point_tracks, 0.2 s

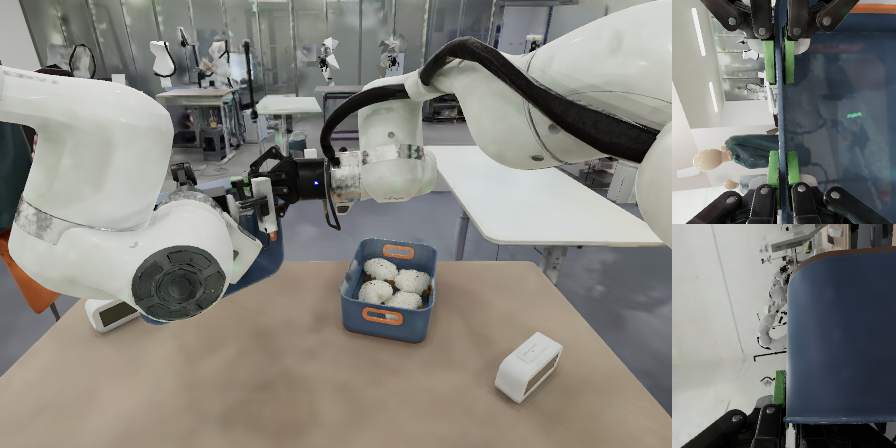R -178 -71 671, -100 5 6, 7 94 32, 4. L -237 -45 616, -31 -27 91, 12 94 32, 4. Camera 568, -1 -90 -44
0: (303.2, 180.4, 0.665)
1: (236.1, 178.0, 0.667)
2: (238.1, 190.9, 0.675)
10: (189.2, 214.3, 0.507)
11: (194.5, 203.3, 0.620)
12: (191.0, 189.6, 0.613)

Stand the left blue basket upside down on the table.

0: (303.2, 180.6, 0.665)
1: (236.3, 179.2, 0.668)
2: (238.0, 190.1, 0.675)
10: (189.0, 214.6, 0.507)
11: (196.8, 212.9, 0.625)
12: (188.5, 180.1, 0.607)
